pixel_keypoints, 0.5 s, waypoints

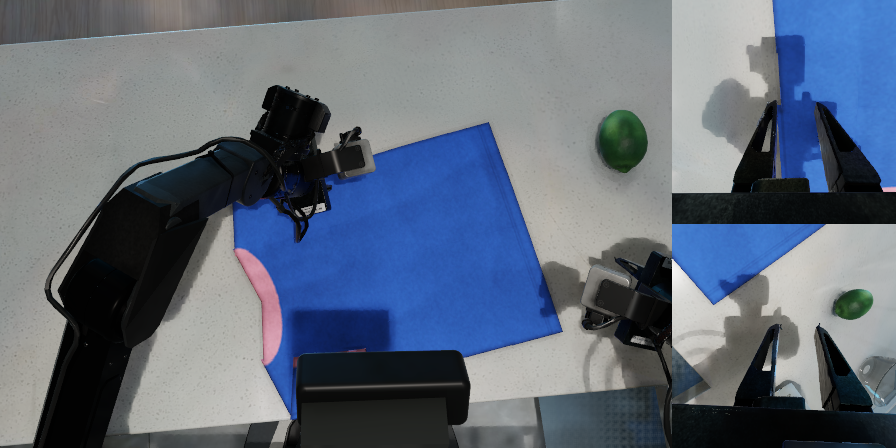R 337 63 857, -18 -31 93, 31 -92 -25, 29. L -17 -67 997, 34 -6 94, 23 97 -3, 29. Camera 1014, 0 -25 -97

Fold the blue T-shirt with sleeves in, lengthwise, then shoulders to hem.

R855635498781598497802538496 L471399520502432521491378521
